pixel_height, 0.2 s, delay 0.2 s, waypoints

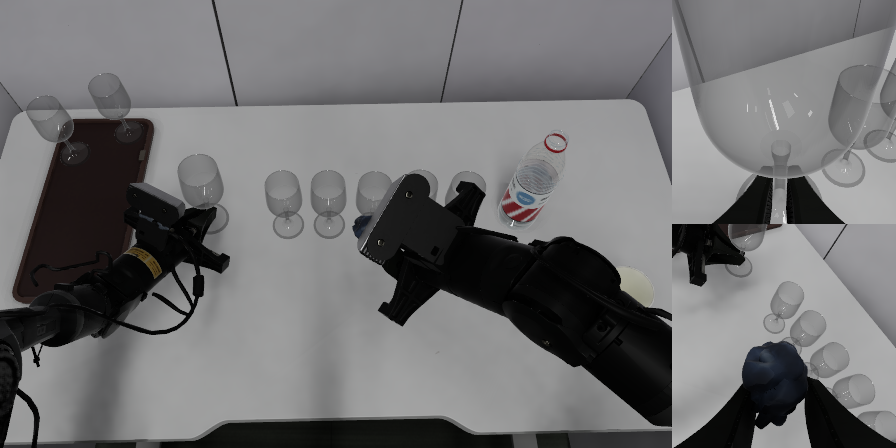R 52 526 265, -46 69 56, 56 -26 79, 26. L -193 735 409, 41 43 80, 88 4 -48, 7. Camera 866, 0 88 47, 100 0 0

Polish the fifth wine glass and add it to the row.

R398242326496502495474 L229217056505499496493
